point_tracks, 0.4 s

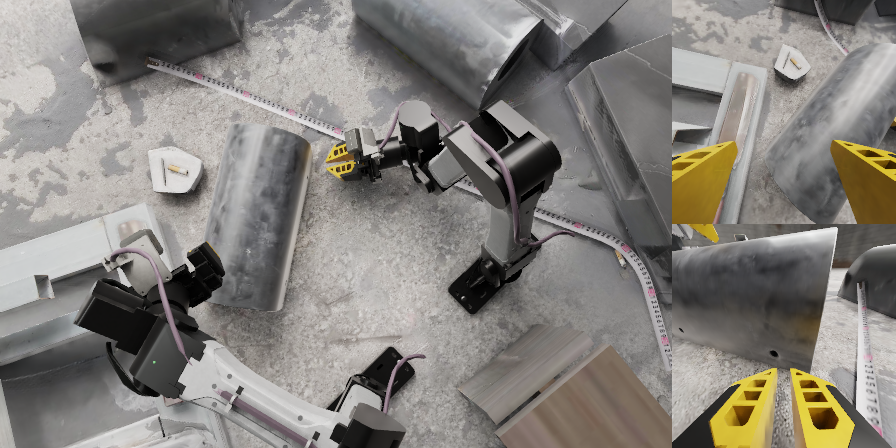R -7 -114 956, -97 18 16, -16 -98 15, 11. L -253 69 776, -20 -41 89, 86 -51 -4, 89. Camera 981, 0 -13 -99
0: (394.4, 152.1, 0.937)
1: (333.8, 172.4, 0.954)
2: (331.4, 157.0, 0.958)
10: (166.1, 312.1, 0.669)
11: (203.6, 250.6, 0.773)
12: (144.3, 286.1, 0.778)

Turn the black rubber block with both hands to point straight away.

0: (394.4, 152.2, 0.937)
1: (333.8, 172.4, 0.954)
2: (331.4, 157.3, 0.958)
10: (194.3, 362.5, 0.664)
11: (243.7, 295.2, 0.760)
12: (174.6, 304.8, 0.765)
